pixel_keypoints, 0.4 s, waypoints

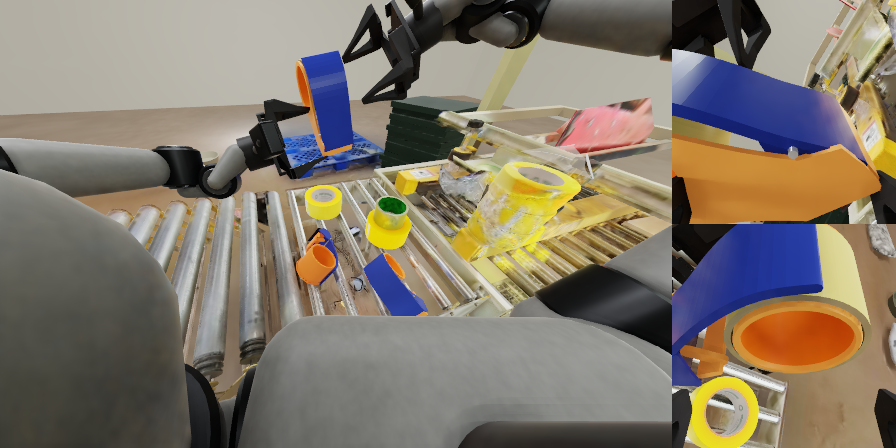R 40 -267 342, -86 40 33, -38 -92 12, 89. L -40 -169 358, 91 -36 19, 28 90 34, 82. Base. Camera 417, 2 -72 -69

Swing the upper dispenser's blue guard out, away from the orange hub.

R582208501528320499505242499 L417395499484393481475341519 B500500500
